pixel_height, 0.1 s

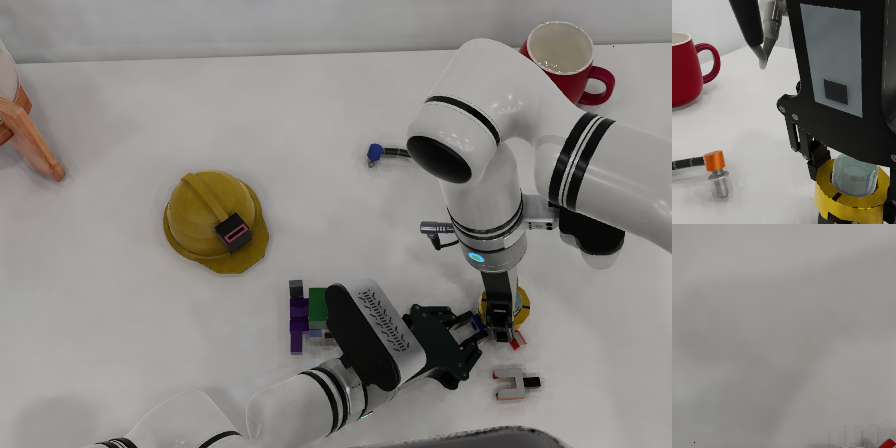R 175 719 250, 27 96 -6, -17 -1 -99, 50. L 140 750 233, 73 50 46, 53 0 -85, 18. Camera 775, 0 90 43, 100 0 0

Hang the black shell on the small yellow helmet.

R506304056500500500491 L468330025500500500488
